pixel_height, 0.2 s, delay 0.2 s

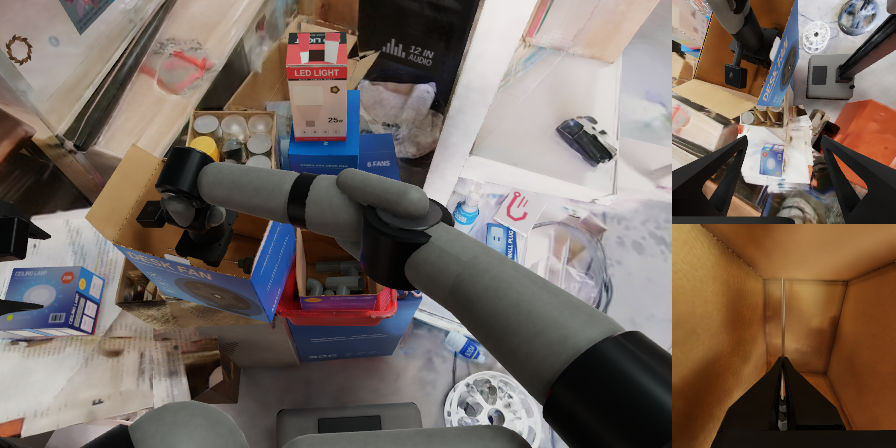R -218 681 312, -15 99 -6, 24 10 97, 3. L -383 501 210, 40 89 20, 11 17 -98, 89. Camera 1023, 0 87 48, 100 0 0

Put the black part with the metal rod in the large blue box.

R222272274500500499497 L035270522500500500500
